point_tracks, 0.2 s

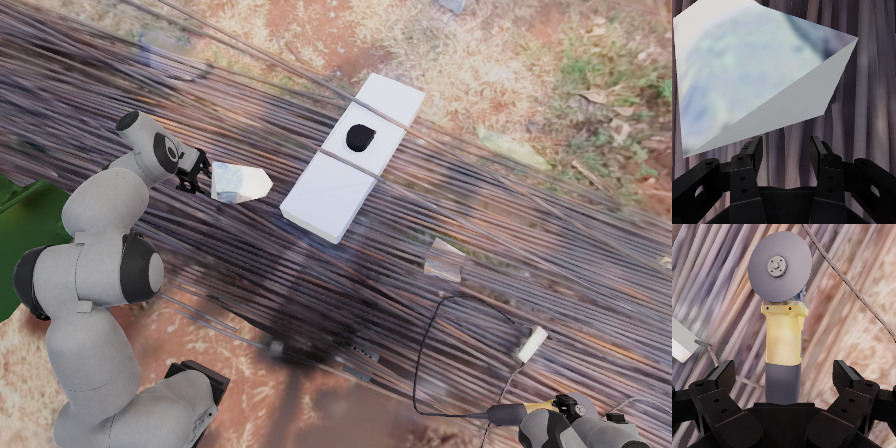R 564 503 979, 13 28 95, 5 95 -29, 85. L -412 -130 1231, 28 37 89, -38 89 -25, 42. Camera 1292, 0 -26 -96
0: (582.8, 435.2, 0.865)
1: (555.7, 401.4, 0.994)
2: (565.0, 447.5, 0.963)
10: (181.5, 163.7, 1.124)
11: (200.9, 191.4, 1.223)
12: (210.0, 174.4, 1.238)

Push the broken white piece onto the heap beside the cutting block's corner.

0: (582.7, 435.2, 0.865)
1: (555.7, 401.4, 0.994)
2: (564.9, 447.5, 0.964)
10: (188.4, 165.7, 1.117)
11: (207.5, 193.5, 1.216)
12: (216.5, 176.3, 1.231)
